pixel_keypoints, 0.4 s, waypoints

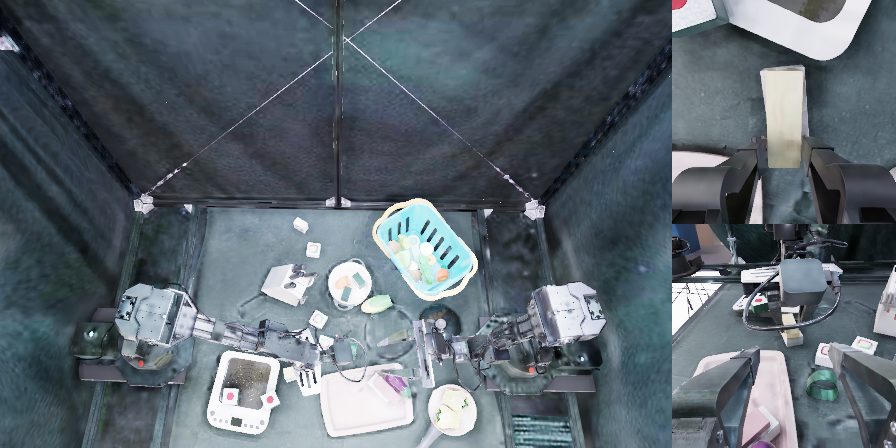R 112 314 1100, -99 12 5, -8 -90 43, 52. L -77 366 1185, 1 44 90, -22 -88 43, 26. Camera 1269, 0 -43 -90

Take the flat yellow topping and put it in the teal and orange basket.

R598691500549722500545676500 L444689457472696445473718444
